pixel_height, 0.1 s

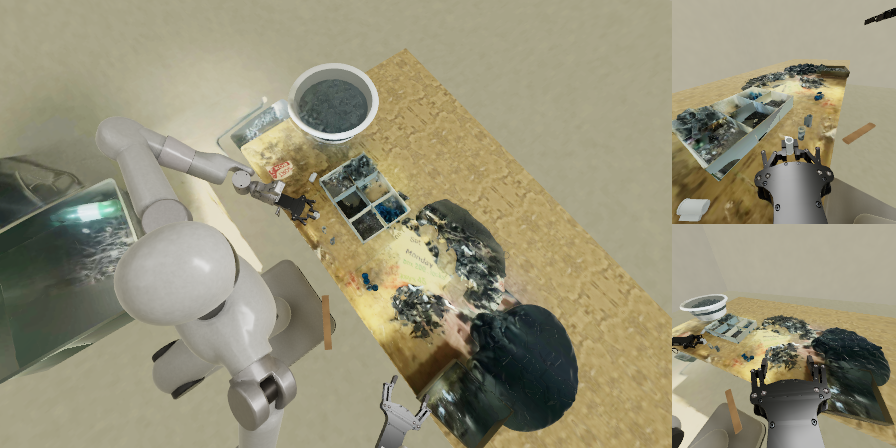R 166 794 -154, 49 26 83, 86 -2 -50, 71. L -76 1008 342, 91 22 -34, -35 0 -94, 13. Camera 1046, 0 96 29, 100 0 0

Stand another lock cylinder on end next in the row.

L313215035499500500487
